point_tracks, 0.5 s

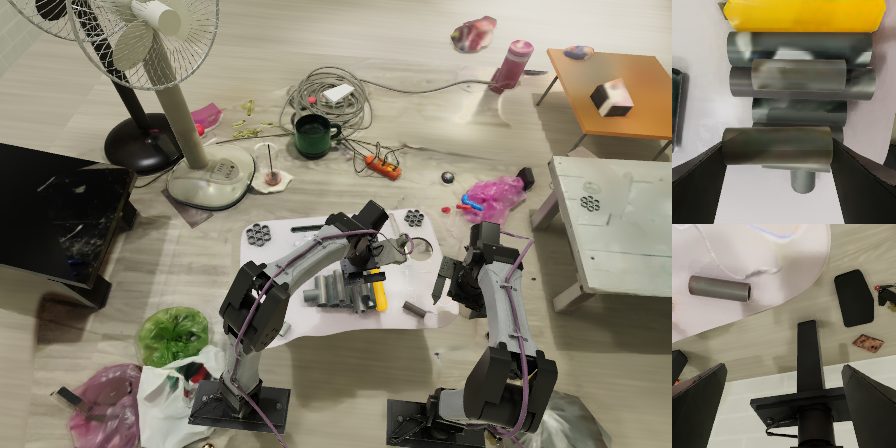R 287 200 904, 0 42 91, 92 35 -17, 86. L 46 122 974, 27 42 87, 12 88 -46, 73. Camera 985, 2 -55 -84
0: (469.7, 293.5, 0.795)
1: (432.8, 297.7, 0.912)
2: (475.3, 314.5, 0.895)
10: (341.8, 254.5, 0.870)
11: (355.9, 287.4, 0.952)
12: (350.9, 254.1, 0.995)

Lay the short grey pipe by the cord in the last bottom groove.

0: (469.7, 293.5, 0.795)
1: (432.7, 297.6, 0.913)
2: (475.4, 314.5, 0.895)
10: (342.4, 259.5, 0.871)
11: (355.0, 285.6, 0.961)
12: (351.8, 267.0, 0.986)
